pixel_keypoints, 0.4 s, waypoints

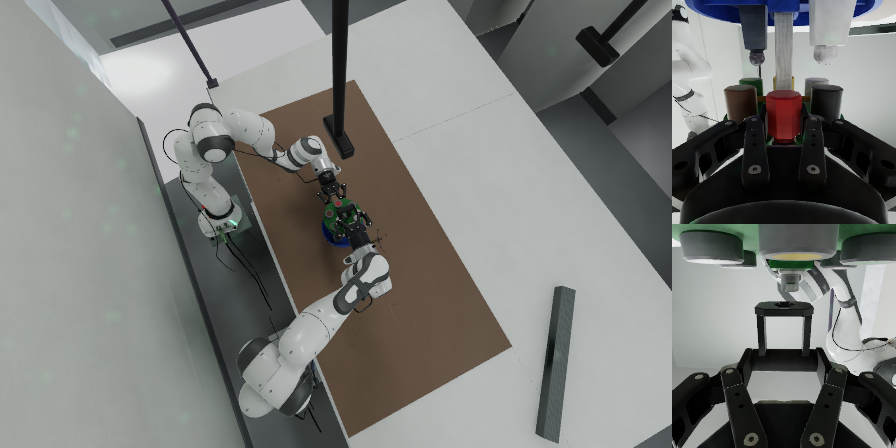R 37 -55 1194, -37 -87 33, -93 35 -11, 64. L 10 -72 1329, 35 90 -27, 93 -34 11, 35. Camera 1453, 0 -31 -95

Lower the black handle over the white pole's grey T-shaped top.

R520518504514473499502480502 L493439500504474499500476501
